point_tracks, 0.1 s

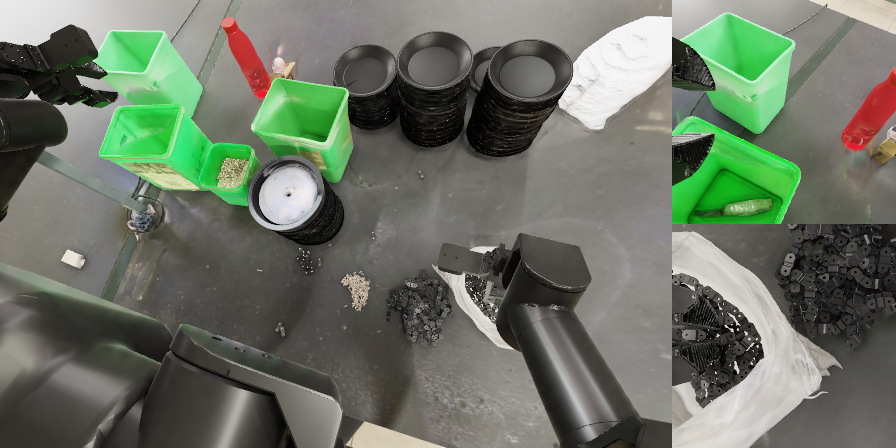R 335 145 765, 17 33 93, 30 -92 26, 10. L -504 -302 762, 9 -27 96, 40 89 21, 38. Camera 857, -18 -33 -93
0: (504.1, 280.9, 0.654)
1: (487.9, 297.1, 0.762)
2: (490.5, 284.0, 0.769)
10: (57.5, 78.1, 0.647)
11: (111.6, 98.2, 0.768)
12: (97.2, 72.1, 0.756)

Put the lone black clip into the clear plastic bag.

0: (504.2, 279.8, 0.654)
1: (487.4, 299.3, 0.760)
2: (491.2, 279.9, 0.772)
10: (57.5, 78.1, 0.647)
11: (111.7, 98.4, 0.768)
12: (97.2, 72.1, 0.756)
